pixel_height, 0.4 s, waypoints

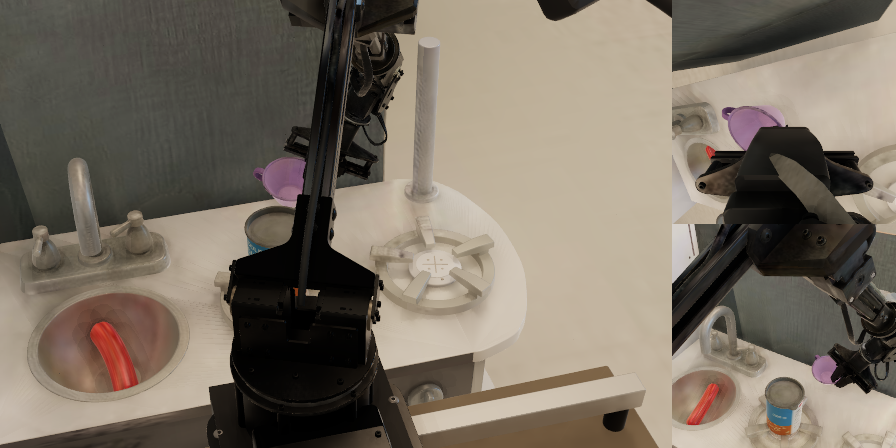R -26 697 924, -43 90 -3, 90 43 2, 6. Camera 769, 0 63 77, 100 0 0

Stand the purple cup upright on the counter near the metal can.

R279185056501498501494
